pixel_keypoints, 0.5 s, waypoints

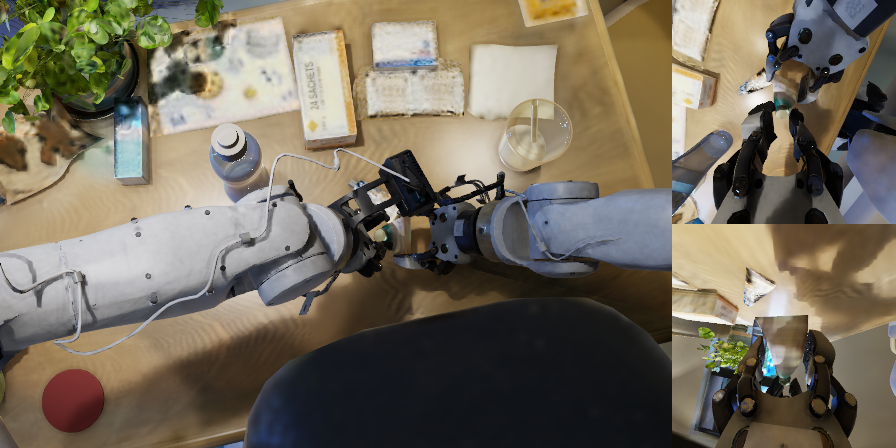R 94 15 981, -64 4 77, 4 100 -2, 56. L 52 16 916, 44 -2 90, 47 85 -22, 17. Camera 1059, 0 -16 -99

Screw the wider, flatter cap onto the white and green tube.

R637513501567481500569552501 L499525505546536505536502503
